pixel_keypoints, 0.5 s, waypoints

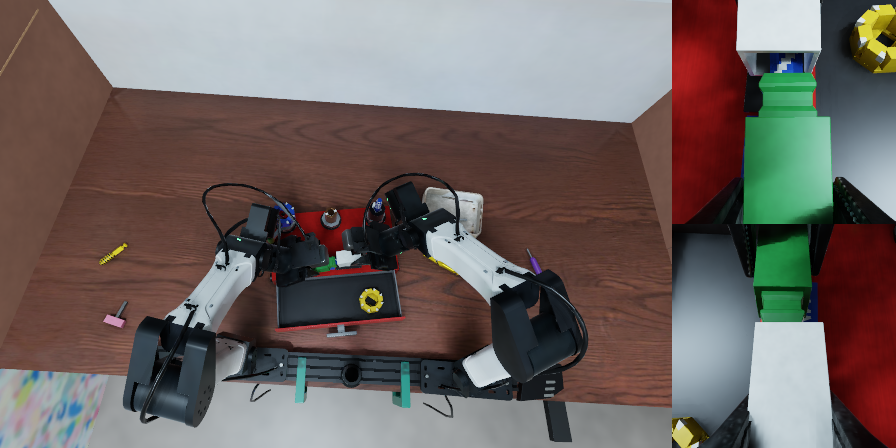R 43 75 854, -71 34 62, -13 -93 36, 30. L -52 96 864, 66 21 73, 13 92 -38, 30. Camera 931, 1 -38 -92

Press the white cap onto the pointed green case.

R559526503518558507517545495 L438550500478568506478555493
